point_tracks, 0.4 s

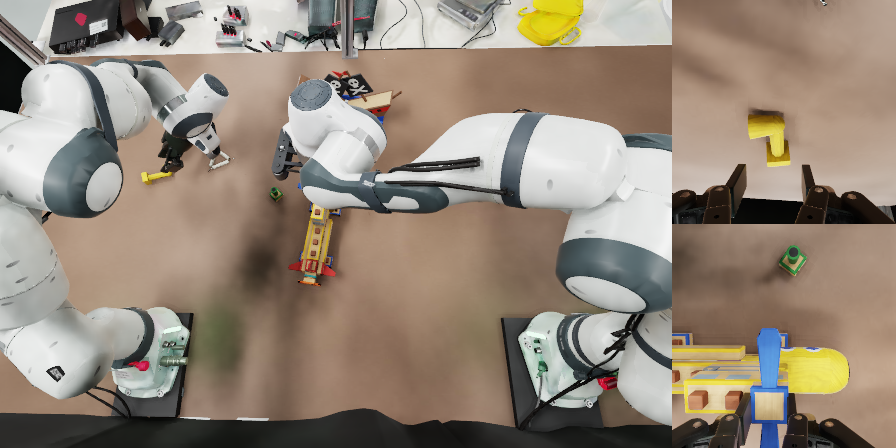R -36 -95 859, 1 32 95, 17 -93 32, 31. L -528 -189 1005, -68 43 59, 30 90 -31, 50. Camera 946, -4 -32 -95
0: (319.6, 165.2, 0.745)
1: (320.6, 196.7, 0.851)
2: (324.2, 179.2, 0.867)
10: (179.5, 139.7, 0.934)
11: (165.6, 172.2, 0.994)
12: (162.5, 153.0, 1.016)

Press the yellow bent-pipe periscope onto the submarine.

0: (320.1, 171.3, 0.767)
1: (323.5, 195.9, 0.878)
2: (324.8, 189.2, 0.884)
10: (175.5, 144.7, 0.948)
11: (162.1, 175.1, 1.011)
12: (159.5, 158.8, 1.029)
